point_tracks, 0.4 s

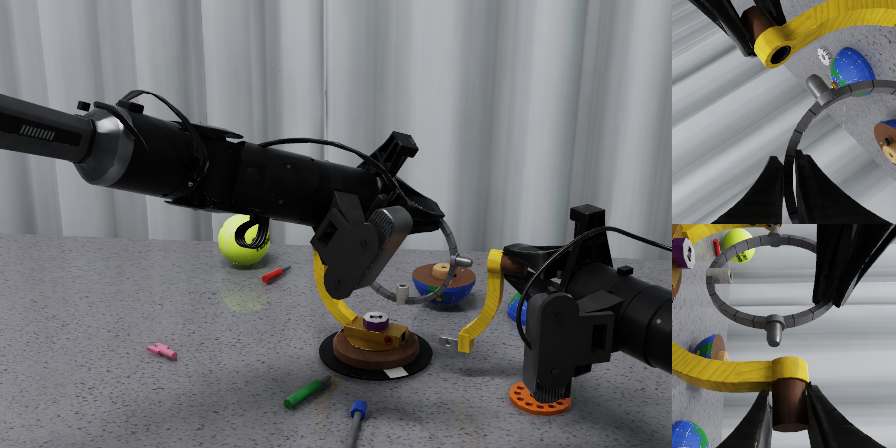R 166 37 726, -50 -27 83, -2 -95 -32, 17. L 85 -8 753, 84 14 52, -46 71 54, 6. Camera 391, 0 -95 -32
0: (627.7, 314.5, 0.627)
1: (520.5, 284.6, 0.732)
2: (522.6, 246.6, 0.720)
10: (317.3, 194.4, 0.690)
11: (420.3, 225.1, 0.760)
12: (435.0, 204.9, 0.746)

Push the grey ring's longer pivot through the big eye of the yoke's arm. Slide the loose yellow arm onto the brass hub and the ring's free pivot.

0: (629.7, 316.6, 0.629)
1: (525.6, 282.5, 0.734)
2: (526.1, 261.7, 0.728)
10: (317.4, 197.3, 0.690)
11: (422.3, 226.7, 0.758)
12: (433.7, 211.1, 0.747)
